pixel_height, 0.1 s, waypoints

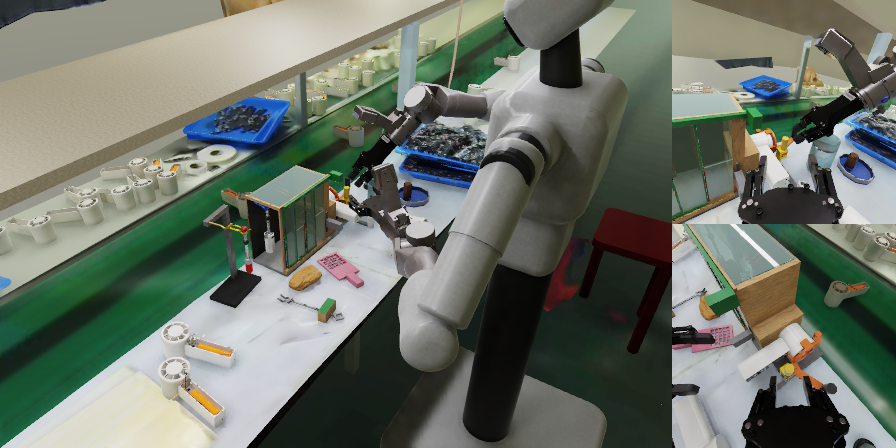R 50 699 1263, -66 71 -25, -36 0 93, 36. L 65 676 1141, -38 5 92, 91 -17 39, 58. Camera 825, 0 56 83, 100 1 0

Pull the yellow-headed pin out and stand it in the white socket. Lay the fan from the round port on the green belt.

R356179126500501501499 L362207099444451475499
